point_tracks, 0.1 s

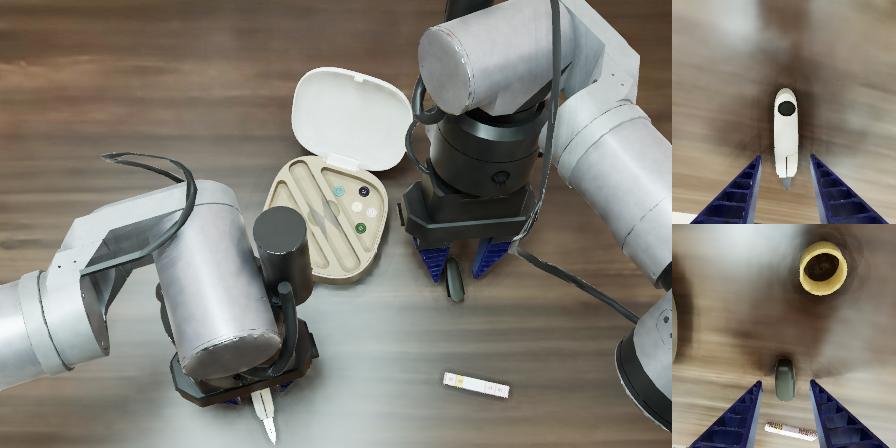R 119 46 872, -6 57 82, 99 -9 13, 39. L -74 157 835, 3 40 91, 95 -28 10, 41. Camera 866, 1 -28 -96
0: (479.7, 197.9, 0.774)
1: (427.2, 272.9, 0.868)
2: (484.9, 267.3, 0.876)
10: (242.3, 355.9, 0.725)
11: (288.8, 380.0, 0.838)
12: (227.4, 399.2, 0.832)

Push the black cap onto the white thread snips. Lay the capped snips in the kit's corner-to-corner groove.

0: (478.1, 201.2, 0.778)
1: (429.3, 275.7, 0.873)
2: (481.3, 270.6, 0.880)
10: (243.1, 358.1, 0.727)
11: (286.5, 383.1, 0.839)
12: (231.1, 400.3, 0.834)
